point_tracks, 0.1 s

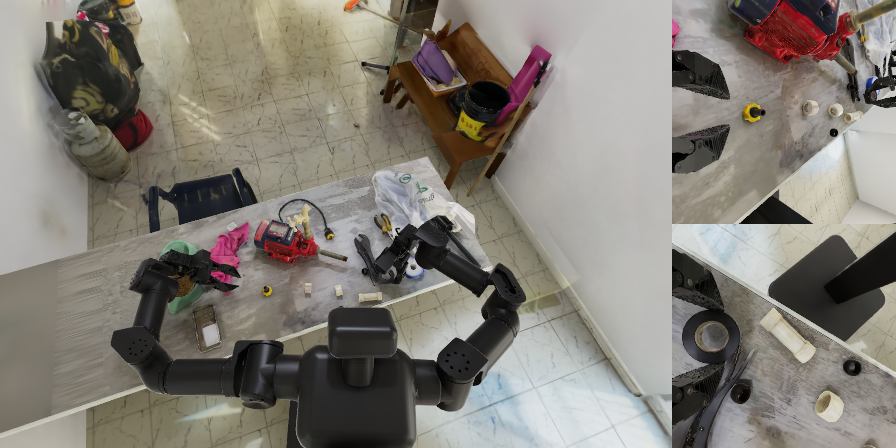R 190 202 1359, -17 64 75, -75 -58 33, 60. L -361 211 1297, 71 36 60, -3 87 -49, 32. Camera 1337, -1 -48 -88
0: (394.7, 259.1, 1.269)
1: (394.0, 283.4, 1.346)
2: (377.4, 270.3, 1.372)
10: (206.9, 272.4, 1.225)
11: (236.2, 288.4, 1.285)
12: (238.6, 275.0, 1.310)

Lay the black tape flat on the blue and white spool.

0: (408.4, 252.3, 1.279)
1: (406.6, 275.6, 1.358)
2: (391.8, 265.6, 1.379)
10: (206.9, 272.4, 1.225)
11: (236.2, 288.5, 1.285)
12: (238.6, 274.9, 1.310)
